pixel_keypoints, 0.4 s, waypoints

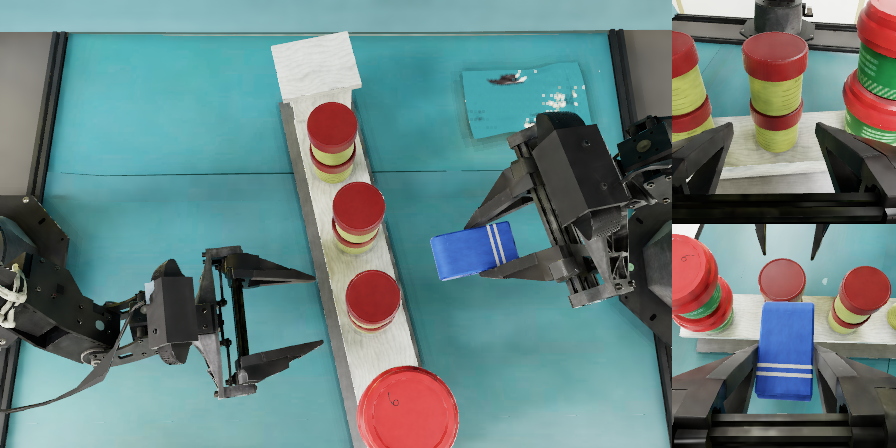R 139 20 533, -67 38 63, -27 -92 27, 39. L -34 93 625, 97 -8 23, 15 95 -28, 63. Camera 797, -1 -29 -96

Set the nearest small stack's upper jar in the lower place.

R779450498659566501643498494 L420637503539677503525558505
